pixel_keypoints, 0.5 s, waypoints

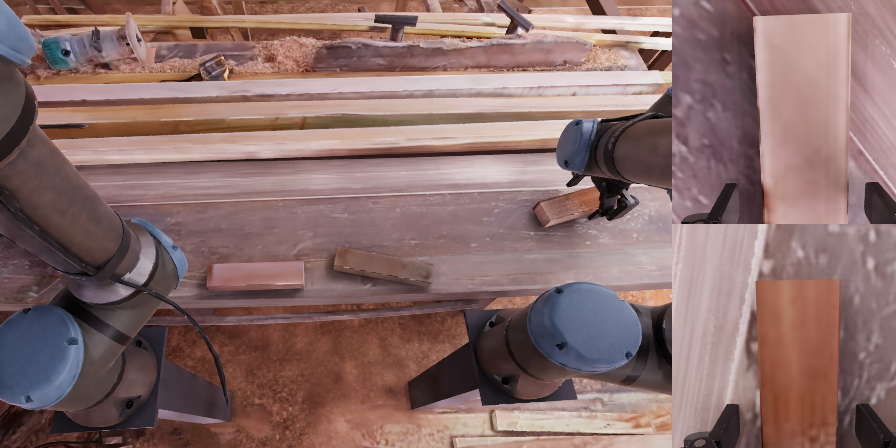R 510 -48 860, -3 46 89, 29 85 -43, 78. L -586 -3 804, -3 46 89, 57 -72 39, 82. Camera 757, 3 -46 -89

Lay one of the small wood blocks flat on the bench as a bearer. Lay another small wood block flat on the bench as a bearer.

R778418505730438506757499503 L159451506225470506178530504
